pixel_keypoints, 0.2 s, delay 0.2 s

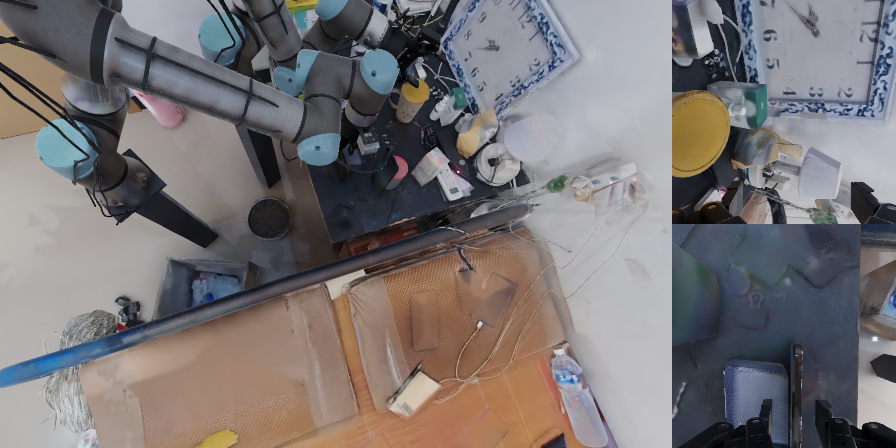R 21 -206 860, -21 28 94, -93 25 -28, 39. L 246 -389 779, 85 31 42, 50 -28 -82, 88. Camera 1041, 8 -25 -96

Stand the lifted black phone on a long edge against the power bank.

R524334423524373435501379431 L559237500611253500580296500
